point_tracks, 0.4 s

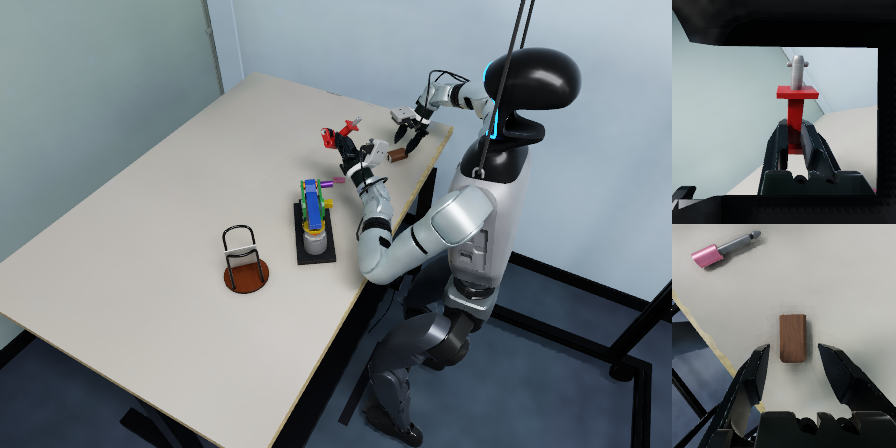R 193 -228 1320, -46 75 48, -42 -66 63, 54. L 10 -204 1057, -44 -86 27, 58 -4 82, 14. Camera 843, 1 -69 -73
0: (424.7, 109.9, 1.263)
1: (408.6, 152.8, 1.297)
2: (395.7, 138.9, 1.343)
10: (363.7, 179.2, 1.024)
11: (344.5, 137.3, 1.070)
12: (336.2, 135.5, 1.043)

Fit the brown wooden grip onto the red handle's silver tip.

0: (422.0, 115.4, 1.272)
1: (406.0, 157.9, 1.306)
2: (393.2, 143.8, 1.353)
10: (363.8, 179.2, 1.024)
11: (342.9, 136.9, 1.065)
12: (338.0, 135.9, 1.048)
